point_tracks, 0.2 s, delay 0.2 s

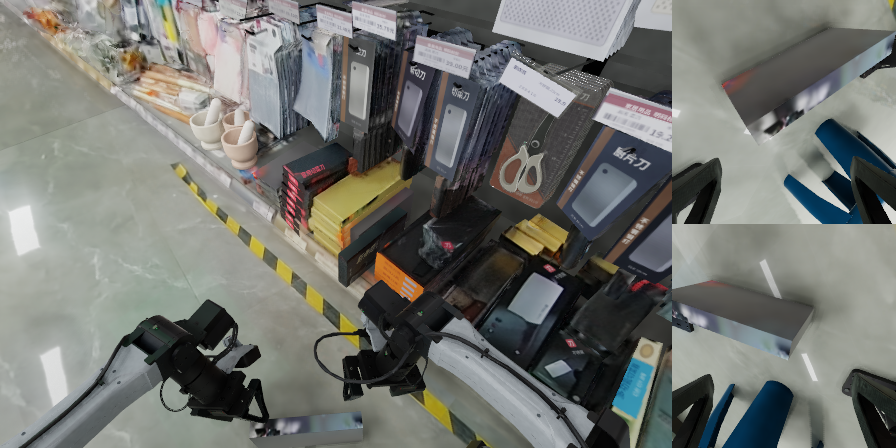R 65 314 665, -34 76 55, 91 12 40, 98. L -169 353 657, 50 75 43, 81 -25 -53, 91. Camera 886, -2 -68 -73
0: (398.7, 355.5, 0.599)
1: (342.4, 393.5, 0.642)
2: (397.4, 389.4, 0.689)
10: (201.7, 378.0, 0.606)
11: (266.0, 415.8, 0.628)
12: (225.3, 413.7, 0.686)

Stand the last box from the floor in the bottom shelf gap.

0: (420.6, 357.3, 0.562)
1: (358.2, 388.4, 0.618)
2: (408.3, 366.9, 0.680)
10: (192.3, 386.4, 0.595)
11: (256.0, 428.5, 0.608)
12: (232.8, 405.7, 0.689)
